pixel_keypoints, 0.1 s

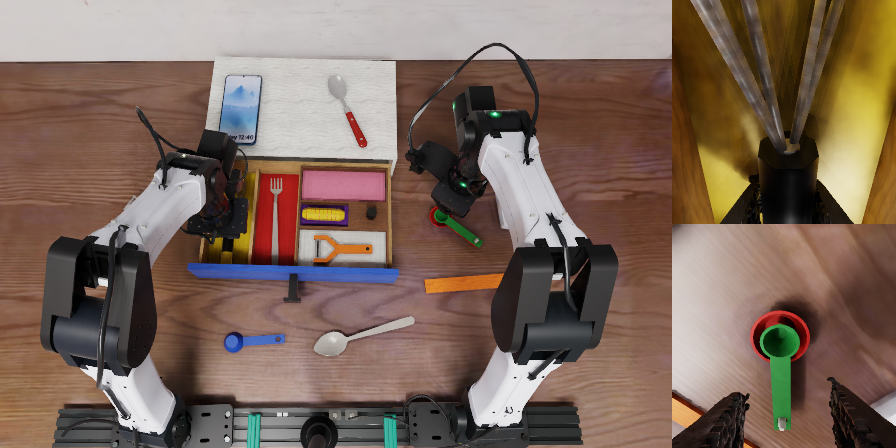R 211 -44 831, -1 32 95, 61 -75 26, 39. L -207 13 880, 0 34 94, 100 2 -1, 20. Camera 866, 1 -32 -95

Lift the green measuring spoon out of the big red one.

R630437523603498517622461520 L377473488407506491379506491
